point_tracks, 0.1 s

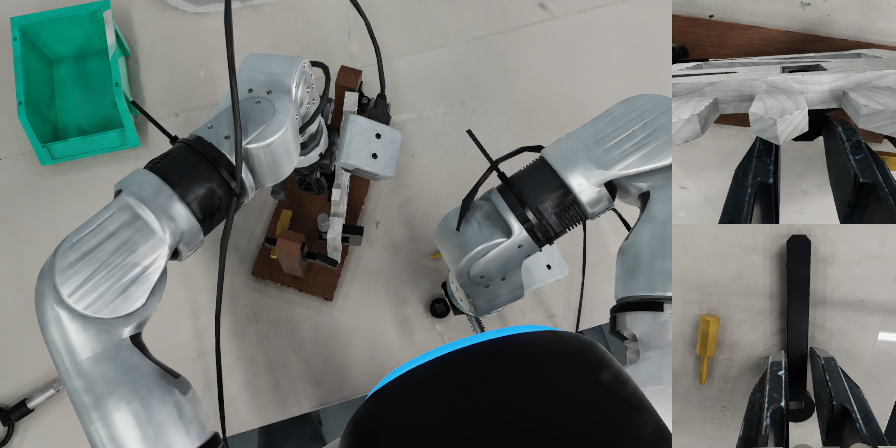R 154 82 663, 15 21 97, 38 89 -25, 12. L -19 -49 609, 16 30 94, -18 94 -27, 20. Camera 675, 0 -28 -96
0: (479.2, 283.8, 0.547)
1: (463.5, 282.9, 0.667)
2: (475.6, 308.3, 0.659)
10: (291.9, 124.8, 0.496)
11: (314.0, 195.1, 0.603)
12: (321.2, 160.3, 0.614)

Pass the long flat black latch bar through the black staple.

0: (483.3, 281.8, 0.533)
1: (469.3, 286.8, 0.651)
2: (477.1, 303.1, 0.646)
10: (292.0, 124.8, 0.496)
11: (316.0, 186.3, 0.606)
12: (319.6, 168.9, 0.611)
